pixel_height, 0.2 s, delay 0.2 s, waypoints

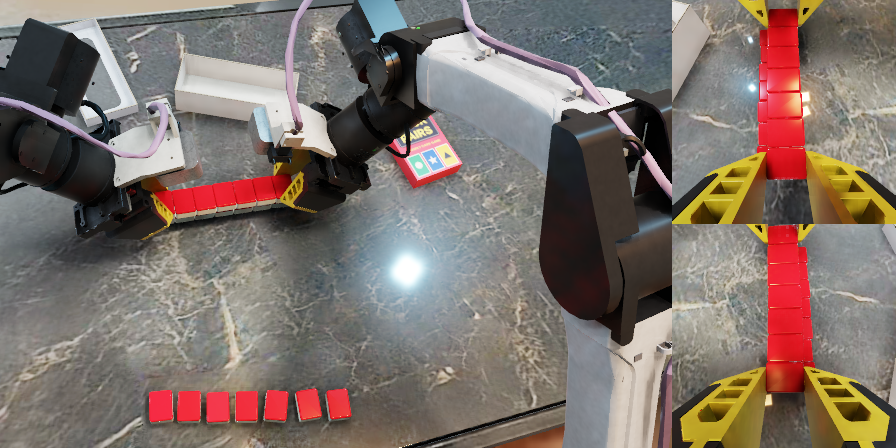R 51 642 391, -59 79 -16, -26 0 97, 28. L -85 640 354, 60 78 17, 26 1 -96, 28. Camera 693, 14 87 47, 99 -16 0

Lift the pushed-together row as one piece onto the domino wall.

R261178063496494511489 L180181071508507490489
